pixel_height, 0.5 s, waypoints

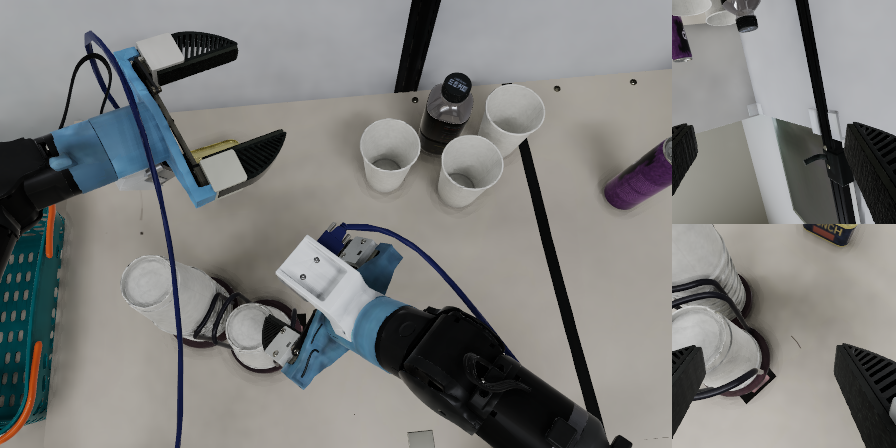R -42 544 101, -52 77 36, 61 4 79, 85. L -91 414 282, 81 24 54, -50 -21 84, 95. Camera 720, -1 95 32, 100 1 0

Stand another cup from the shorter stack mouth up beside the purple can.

R271338172502478496501 L251096305500500500501
